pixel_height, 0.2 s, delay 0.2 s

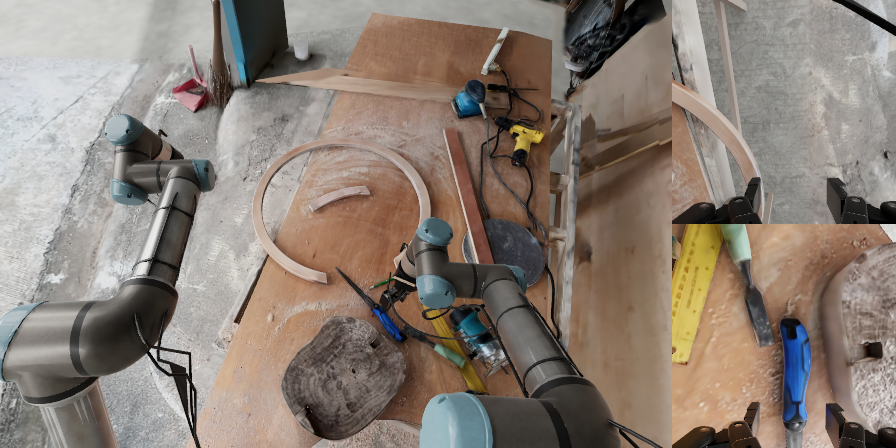R 159 1062 414, -21 96 -17, -77 -27 -58, 58. L -414 929 744, 19 94 30, -92 7 38, 57. Camera 1151, 0 84 54, 100 0 0

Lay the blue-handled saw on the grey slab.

R392307081500500500499 L195179222500500500501
